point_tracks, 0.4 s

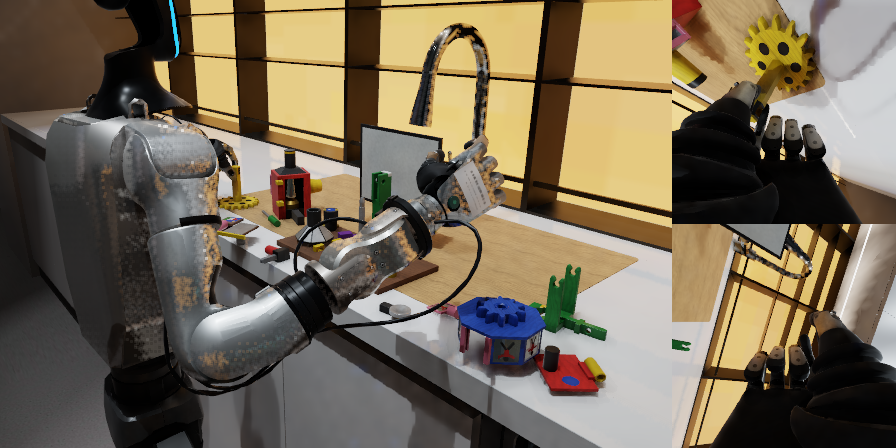R 144 -87 680, 2 -56 83, -94 28 21, 24, tips -5 -76 142, -4 -116 143, 3 -82 91, 19 -84 92, 32 -91 85. L -227 -106 1260, 58 74 34, -7 -38 92, 18, tips -1 86 136, -1 120 139, 6 89 85, 19 95 84, 32 100 78. Camera 378, 0 -94 -33
0: (472.9, 204.8, 0.581)
1: (472.6, 146.5, 0.675)
2: (436.9, 157.6, 0.685)
3: (-0.005, -0.076, 0.142)
4: (-0.004, -0.116, 0.143)
5: (0.003, -0.082, 0.091)
6: (0.019, -0.084, 0.092)
7: (0.032, -0.091, 0.085)
10: (199.3, 134.5, 1.219)
11: (235.6, 174.3, 1.278)
12: (233.9, 179.4, 1.243)
13: (-0.001, 0.086, 0.136)
14: (-0.001, 0.120, 0.139)
15: (0.006, 0.089, 0.085)
16: (0.019, 0.095, 0.084)
17: (0.032, 0.100, 0.078)

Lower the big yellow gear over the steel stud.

0: (472.9, 204.8, 0.581)
1: (474.3, 146.0, 0.675)
2: (435.3, 158.2, 0.685)
3: (-0.005, -0.077, 0.141)
4: (-0.004, -0.115, 0.142)
10: (198.3, 124.8, 1.212)
11: (234.8, 166.4, 1.261)
12: (233.8, 168.9, 1.243)
